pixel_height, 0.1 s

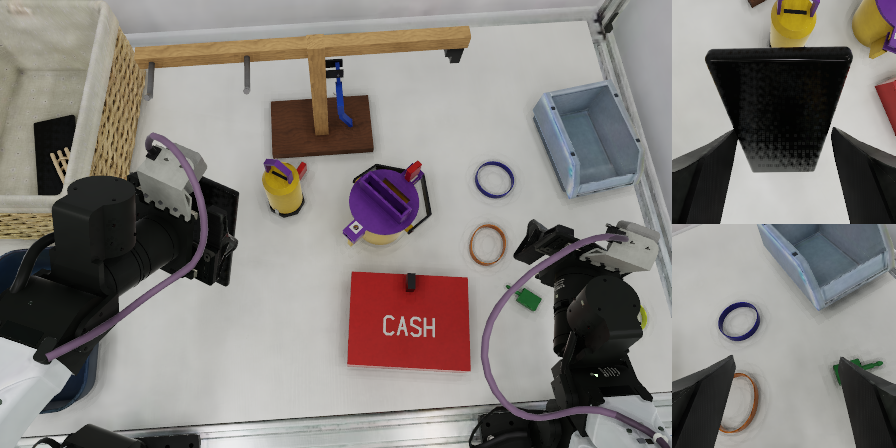R 329 709 226, 26 24 94, 94 15 -30, 80. L -179 624 212, 40 64 66, 89 -10 -45, 74. Camera 811, -1 94 33, 100 1 0

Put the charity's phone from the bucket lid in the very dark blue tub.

R564237103 L182244182492501503459
